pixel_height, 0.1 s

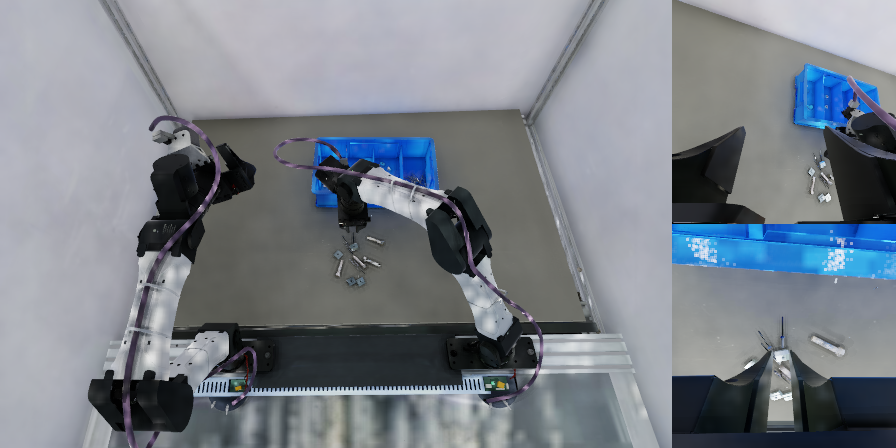R 9 897 474, 0 97 25, 100 -1 4, 17. L -249 651 480, 13 37 92, 92 -39 3, 84. Camera 952, -4 88 47, 100 4 0

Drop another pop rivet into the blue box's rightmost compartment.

R353233023498499499501 L232173300500500500501
